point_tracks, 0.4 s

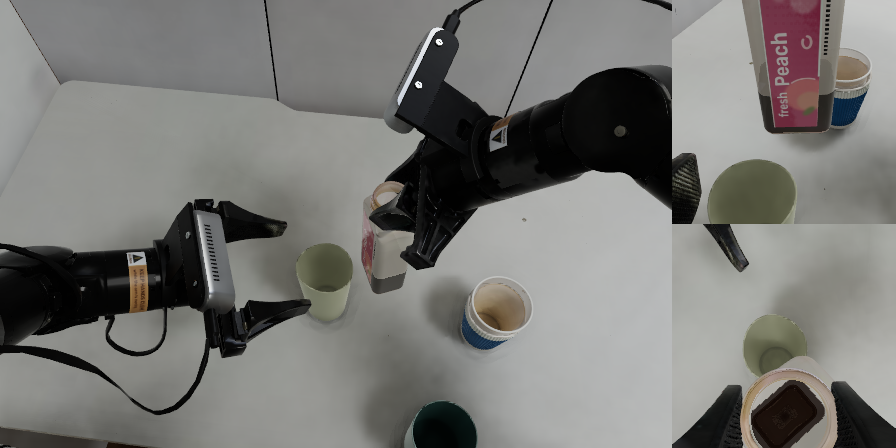R 53 -23 498, -56 20 80, 39 -79 47, 35. L -52 43 545, 88 -4 46, 29 83 -48, 86. Camera 717, 0 -51 -86
0: (494.8, 162.2, 0.402)
1: (382.1, 222.4, 0.486)
2: (402.0, 177.6, 0.511)
10: (164.1, 277.0, 0.489)
11: (298.6, 313.4, 0.519)
12: (273.0, 223.5, 0.570)

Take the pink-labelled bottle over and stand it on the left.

0: (494.6, 163.1, 0.397)
1: (380.1, 220.8, 0.481)
2: (397.5, 180.5, 0.504)
10: (164.8, 274.1, 0.489)
11: (299.6, 310.5, 0.517)
12: (274.3, 221.6, 0.569)
